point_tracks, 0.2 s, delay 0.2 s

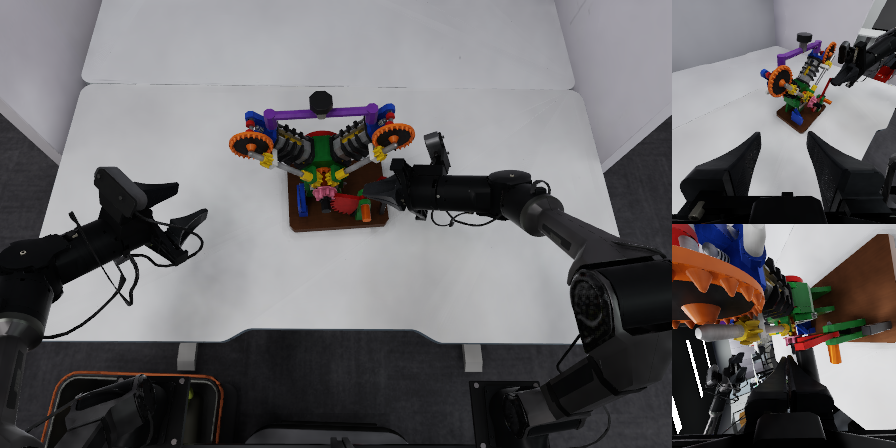R 61 -59 761, -88 -7 47, 39 47 80, 0. L -230 -32 673, 58 -41 71, 74 63 -24, 59. Camera 849, 2 -39 -92
0: (440.4, 192.3, 0.705)
1: (369.5, 186.9, 0.753)
2: (373.3, 193.1, 0.769)
10: (111.5, 236.7, 0.588)
11: (202.4, 219.2, 0.663)
12: (168.3, 187.5, 0.683)

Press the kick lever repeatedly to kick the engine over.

0: (442.3, 192.1, 0.705)
1: (371.1, 186.5, 0.752)
2: (374.8, 192.6, 0.768)
10: (111.5, 236.7, 0.588)
11: (202.6, 219.4, 0.663)
12: (168.1, 187.3, 0.683)
